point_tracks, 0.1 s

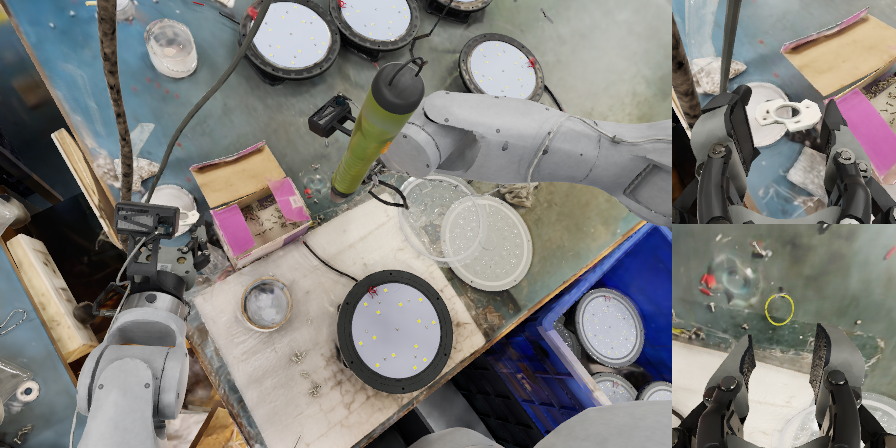R 30 -97 785, -39 9 92, 65 -68 34, 44. L -231 -6 639, -5 -74 67, 98 9 17, 48. Camera 748, 19 -28 -94
0: (384.3, 155.9, 0.675)
1: (340.9, 182.2, 0.774)
2: (363.1, 160.2, 0.796)
10: (163.7, 287.1, 0.559)
11: (204.9, 222.0, 0.645)
12: (157.4, 217.7, 0.633)

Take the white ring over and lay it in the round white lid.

0: (380.3, 159.4, 0.684)
1: (338.4, 185.2, 0.783)
2: (359.8, 163.8, 0.805)
10: (165.1, 289.6, 0.571)
11: (199.3, 223.8, 0.657)
12: (155.8, 222.3, 0.645)
